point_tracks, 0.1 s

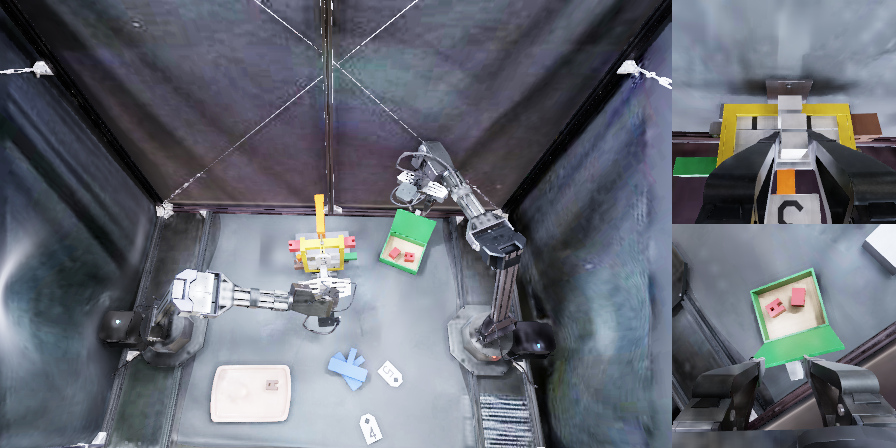R 253 -43 1215, -3 74 67, -76 -45 47, 37. L -38 156 1222, -3 -21 98, -100 5 -2, 18. Camera 1236, 0 -45 -89
0: (425.3, 178.1, 1.135)
1: (426.3, 214.2, 1.202)
2: (410.5, 206.2, 1.228)
10: (323.9, 288.5, 1.105)
11: (317.6, 274.7, 1.222)
12: (329.8, 274.0, 1.222)

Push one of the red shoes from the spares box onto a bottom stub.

0: (416.1, 192.1, 1.127)
1: (421.6, 226.9, 1.194)
2: (409.1, 216.5, 1.231)
10: (323.8, 288.6, 1.105)
11: (319.1, 274.7, 1.222)
12: (328.3, 274.1, 1.222)
